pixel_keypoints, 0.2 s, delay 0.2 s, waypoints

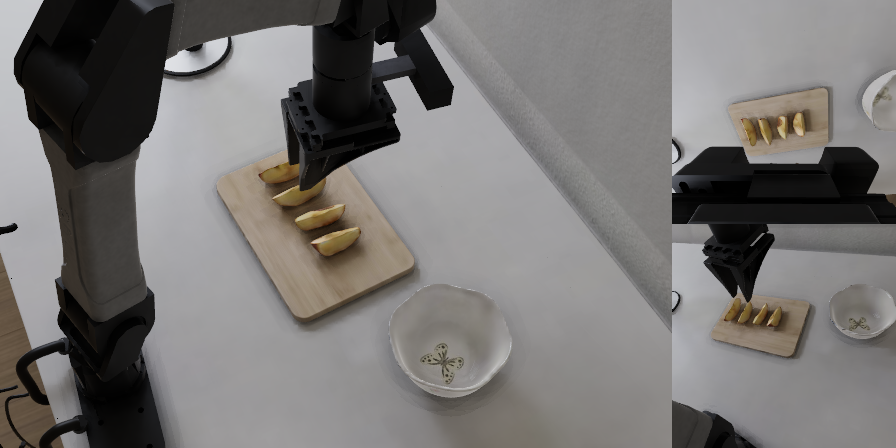R -38 -58 955, -2 60 80, 32 76 -56, 35. Camera 856, 0 -58 -81

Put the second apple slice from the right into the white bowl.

R480370571472447565488506565
